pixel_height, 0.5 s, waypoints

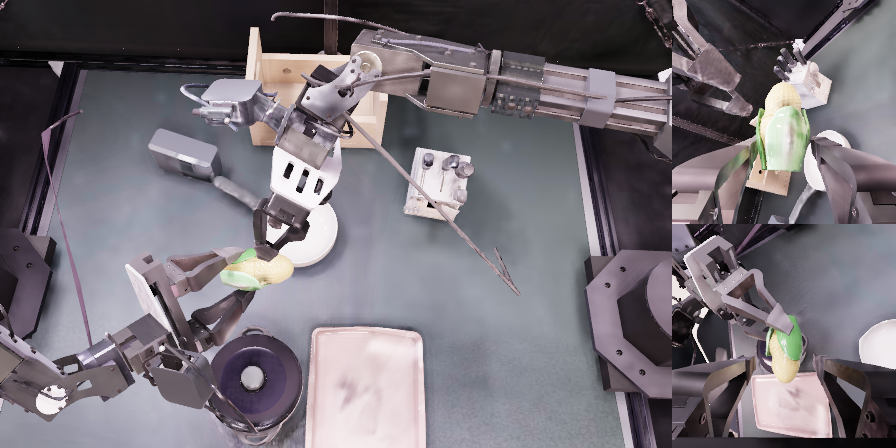R -59 581 264, -46 81 -37, 16 49 86, 53. L -95 633 242, 74 21 64, 21 84 -51, 44. Camera 823, 2 90 43, 100 -2 0

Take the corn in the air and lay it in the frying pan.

R249270196501499498501 L241271190500500500490
